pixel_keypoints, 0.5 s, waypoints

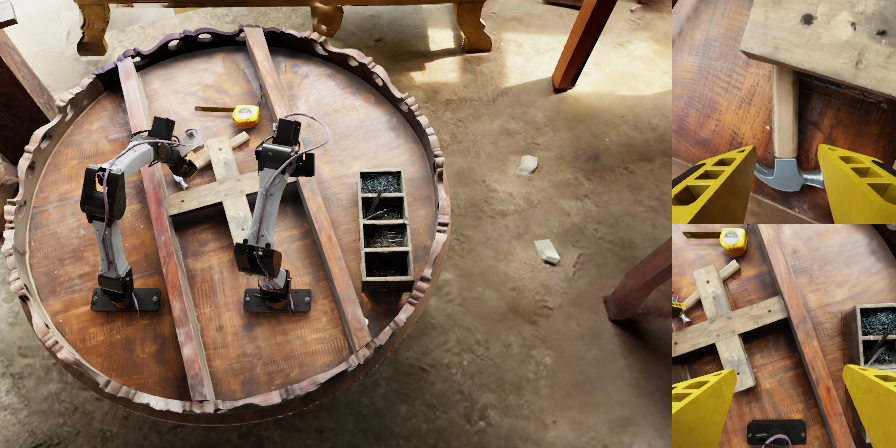R -133 -159 1598, -2 -2 100, 100 -1 2, 94. L -480 -199 1893, 28 10 95, 63 73 -26, 54. Camera 1670, 0 -45 -89

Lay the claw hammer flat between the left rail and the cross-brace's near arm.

R449408500 L338404523365428522350403522
